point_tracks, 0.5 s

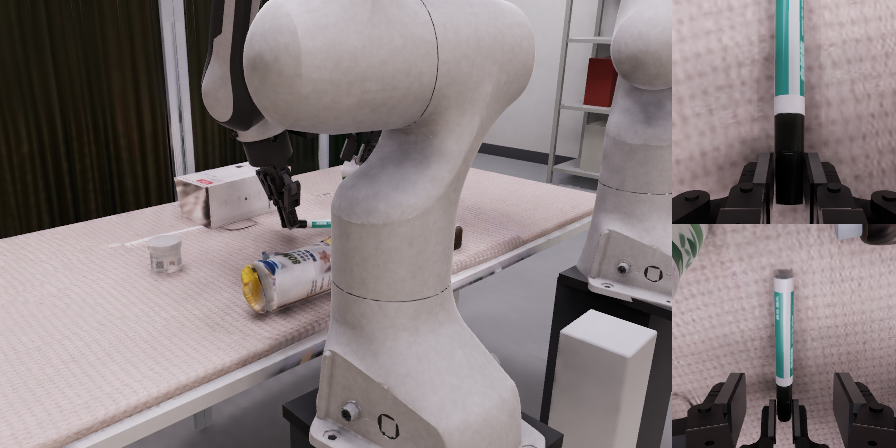R 35 -125 1087, -34 94 10, 51 27 -82, 42. L -83 -14 1056, 22 87 44, 50 29 -82, 15. Camera 376, 0 -95 -32
0: (379.1, 89.4, 1.075)
1: (346.6, 150.9, 1.112)
2: (365.3, 157.1, 1.062)
10: (269.2, 152.0, 1.003)
11: (292.6, 218.7, 1.042)
12: (283.8, 213.2, 1.070)

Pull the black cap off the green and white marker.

0: (353.3, 110.1, 1.043)
1: (320.5, 172.5, 1.081)
2: (338.5, 180.1, 1.030)
10: (253.2, 153.4, 0.972)
11: (276.1, 220.9, 1.016)
12: (271.1, 217.6, 1.033)
